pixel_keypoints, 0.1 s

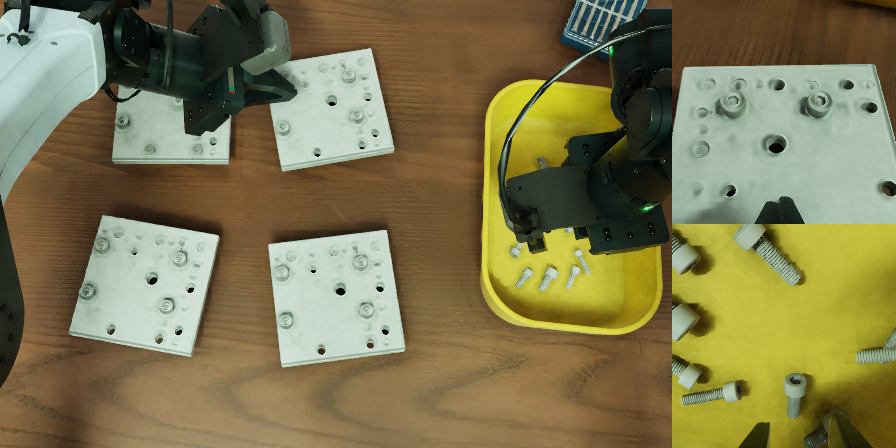R 235 -7 702, 2 28 96, -14 -95 28, 20. L -53 -128 710, 80 10 60, 12 94 -32, 0. Camera 712, 2 -30 -95

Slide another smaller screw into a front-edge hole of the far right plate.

R795421497747521496737455498 L330260500
